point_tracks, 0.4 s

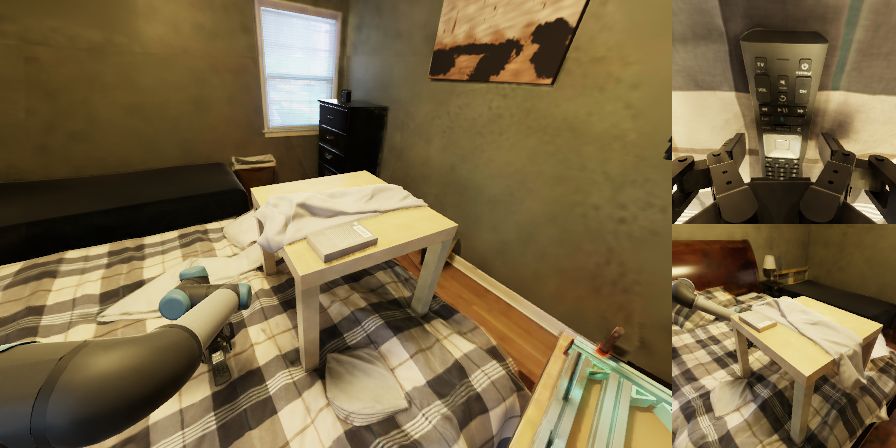R -396 433 833, 18 97 17, 84 -24 49, 65. Camera 793, 5 -86 -51
0: (207.4, 321.5, 0.813)
1: (202.9, 360.5, 0.813)
2: (230.3, 347.9, 0.854)

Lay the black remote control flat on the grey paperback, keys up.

0: (207.4, 319.6, 0.808)
1: (212.4, 354.6, 0.821)
2: (221.2, 350.6, 0.834)
